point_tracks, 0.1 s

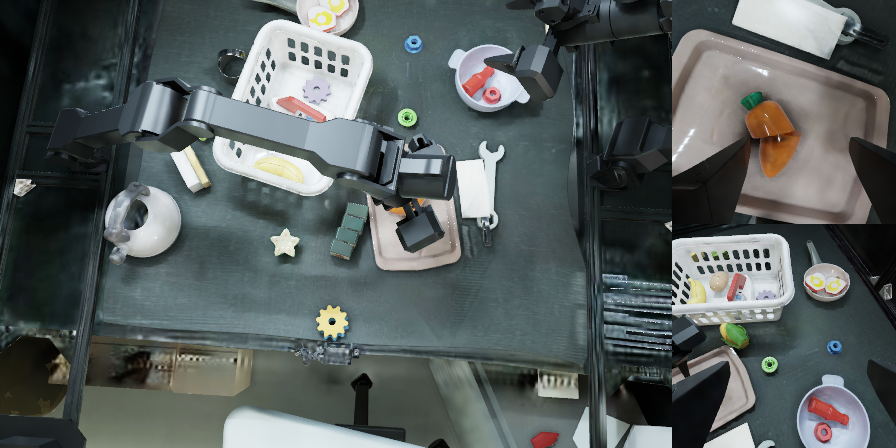R 222 -253 683, -65 -12 75, 38 -91 18, 86. L 125 -39 841, 43 16 89, 37 87 -33, 61. Camera 896, 0 -20 -98
0: (597.9, 16.8, 0.594)
1: (491.3, 67.0, 0.674)
2: (516.8, -0.3, 0.693)
10: (388.1, 183.2, 0.735)
11: (423.7, 221.7, 0.828)
12: (402.8, 179.2, 0.855)

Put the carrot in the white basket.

0: (597.8, 16.8, 0.594)
1: (491.3, 67.0, 0.674)
2: (516.8, -0.2, 0.693)
10: (389.1, 185.3, 0.736)
11: (425.7, 223.2, 0.828)
12: (403.6, 181.0, 0.856)
